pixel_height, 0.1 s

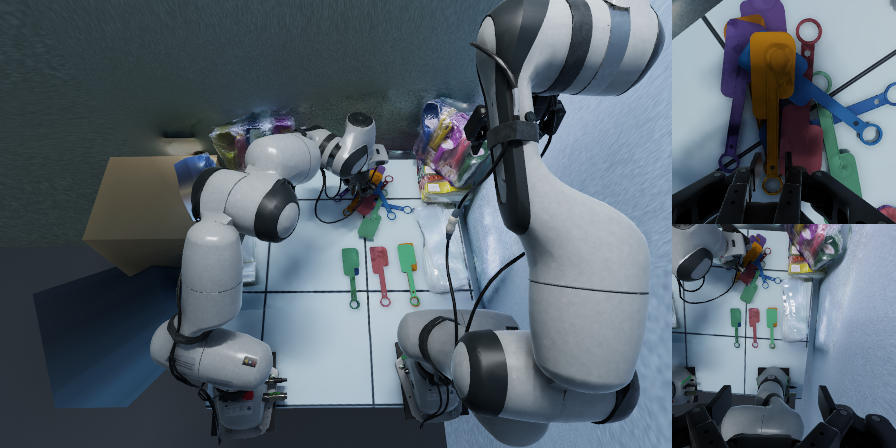R 293 569 463, 0 100 0, 100 0 7, 90. L 62 1126 732, 2 100 -2, 83 -3 -56, 29. Camera 1183, -1 88 48, 100 1 0

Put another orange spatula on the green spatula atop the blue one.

R498151614 L359193032502502502499
